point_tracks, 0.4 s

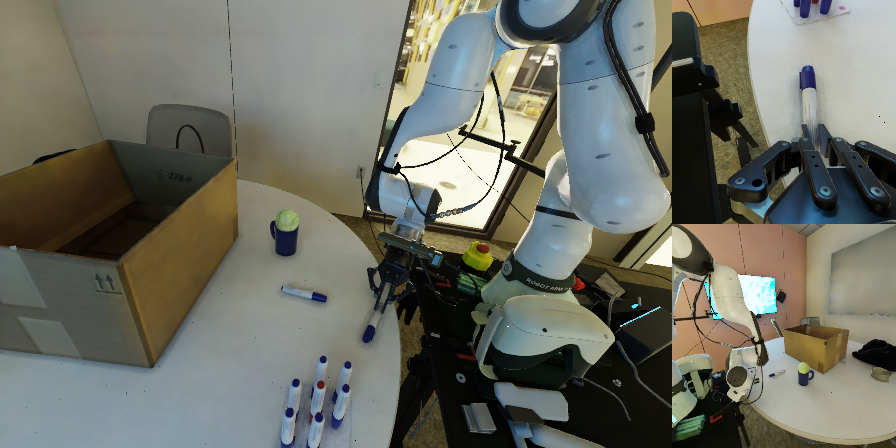R 114 214 698, -39 90 -19, -90 -33 30, 17. Camera 553, 14 -84 -53
0: (396.5, 263.7, 0.721)
1: (387.0, 309.9, 0.693)
2: (373.5, 303.9, 0.704)

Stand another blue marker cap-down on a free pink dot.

0: (397.3, 260.4, 0.711)
1: (385.0, 305.8, 0.687)
2: (377.5, 302.6, 0.692)
